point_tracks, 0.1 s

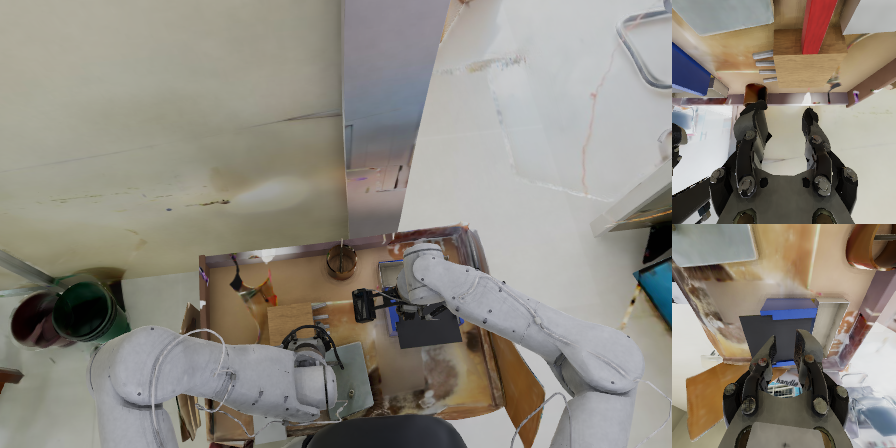R 146 185 1144, -10 38 92, -13 -92 37, 25. L -68 250 1122, -6 -17 98, -99 10 -4, 44. Camera 1280, 0 -38 -93
0: (411.9, 290.9, 1.034)
1: (401.2, 314.0, 1.136)
2: (397.7, 294.9, 1.152)
10: (306.0, 357.3, 1.004)
11: (291.7, 335.9, 1.121)
12: (320.1, 332.7, 1.124)

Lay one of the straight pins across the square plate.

0: (384.7, 294.0, 1.046)
1: (378.6, 315.7, 1.149)
2: (375.7, 298.5, 1.164)
10: (296.5, 379.5, 1.007)
11: (282.5, 359.3, 1.124)
12: (311.3, 355.2, 1.128)
